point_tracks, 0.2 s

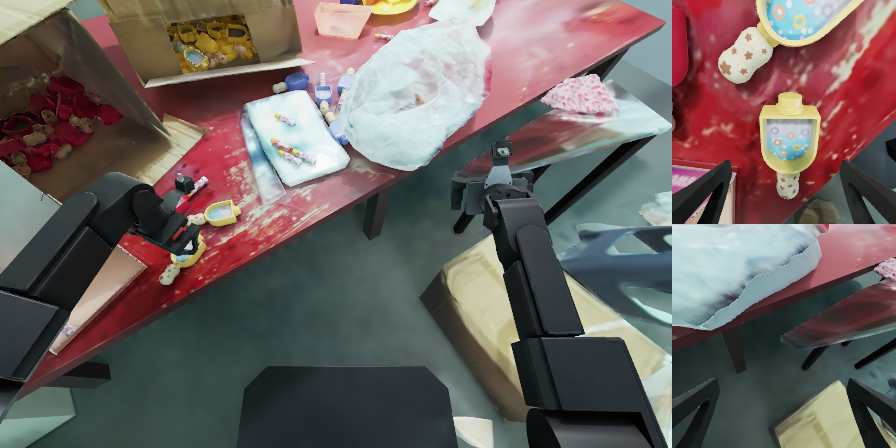R 308 -90 636, 11 -46 88, 99 -6 -16, 99. L -335 37 625, 0 49 87, 91 36 -21, 84. Base. Camera 618, -1 -51 -86
0: (502.0, 204.4, 0.531)
1: (451.5, 183.9, 0.645)
2: (510.8, 179.4, 0.627)
10: (144.0, 211.5, 0.521)
11: (196.4, 251.2, 0.615)
12: (156.7, 232.9, 0.636)
base: (0.000, 0.000, 0.000)

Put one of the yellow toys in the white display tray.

0: (502.1, 204.4, 0.531)
1: (451.6, 183.9, 0.646)
2: (510.9, 179.5, 0.627)
10: (152.4, 219.1, 0.541)
11: (201.6, 257.3, 0.633)
12: (163.6, 239.4, 0.655)
base: (0.000, 0.000, -0.001)
